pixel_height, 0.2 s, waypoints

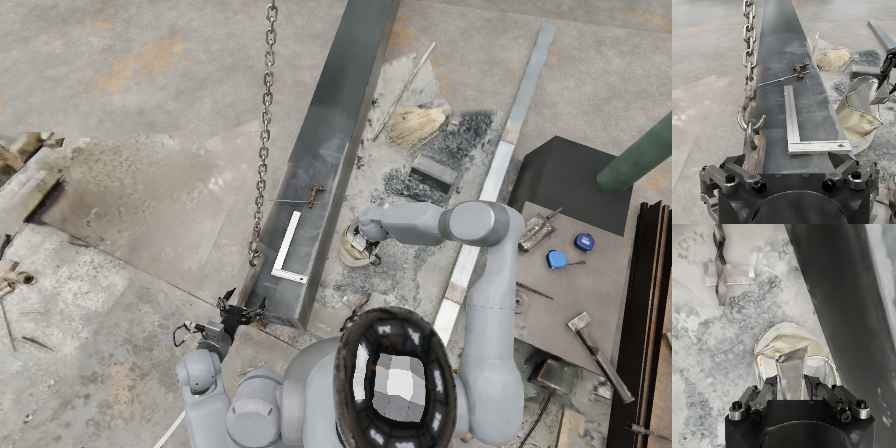R 75 1257 496, -8 98 19, -79 -18 59, 31. L -278 1141 287, 22 58 79, 96 1 -28, 97. Camera 1546, -1 91 41, 100 2 0

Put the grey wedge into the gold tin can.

R364236296501492497469
